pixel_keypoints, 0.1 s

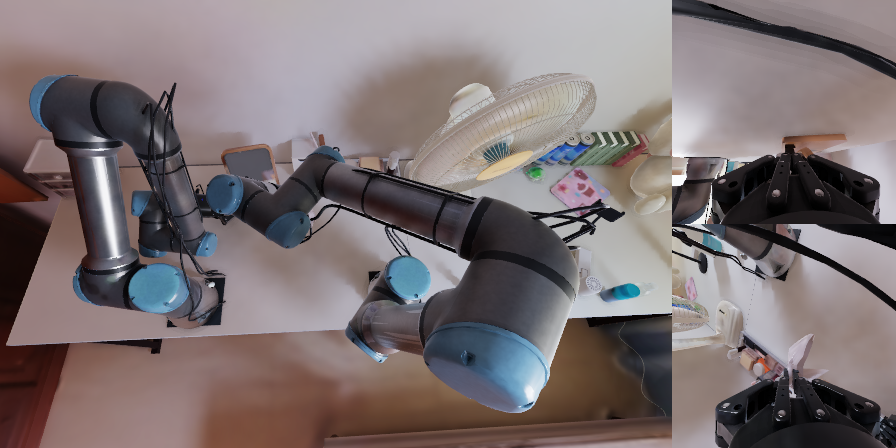R -100 -59 851, 35 -1 94, -78 55 30, 9. L -311 -56 1038, 81 1 58, -27 -88 39, 0. Camera 950, 2 -42 -91

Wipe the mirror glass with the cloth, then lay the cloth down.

R442465500468465502462472498 L373474501410474500411478504
